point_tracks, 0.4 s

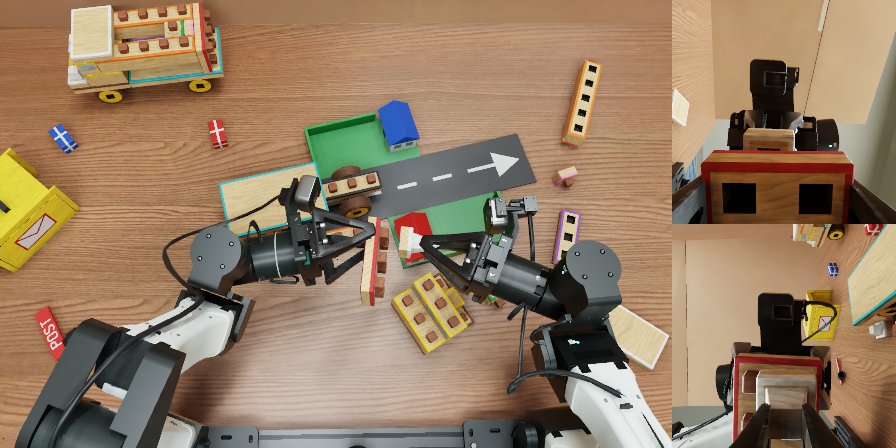R 117 28 711, -91 -36 20, 7 35 93, 17. L 38 20 713, 98 -17 -1, -8 -39 -92, 63. Camera 899, 0 -34 -94
0: (522.2, 282.3, 0.687)
1: (430.4, 241.4, 0.694)
2: (427.9, 250.6, 0.728)
10: (272.8, 256.3, 0.715)
11: (365.1, 227.2, 0.675)
12: (367.1, 251.3, 0.751)

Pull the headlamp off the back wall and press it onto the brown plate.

0: (521.4, 283.3, 0.690)
1: (429.2, 245.1, 0.705)
2: (427.9, 250.3, 0.724)
10: (272.6, 256.5, 0.713)
11: (365.7, 233.9, 0.692)
12: (366.8, 246.1, 0.731)
